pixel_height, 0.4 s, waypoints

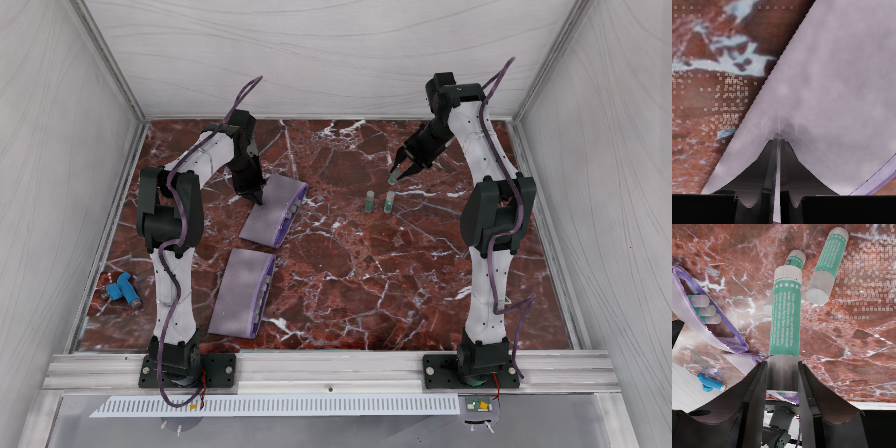R 160 784 604, -33 94 11, 70 32 -64, 18. L -193 906 605, 15 97 17, 97 -18 18, 0. Camera 941, 1 86 50, 100 -1 0

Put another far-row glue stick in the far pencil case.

R389180180527475500486 L259200029498499500500
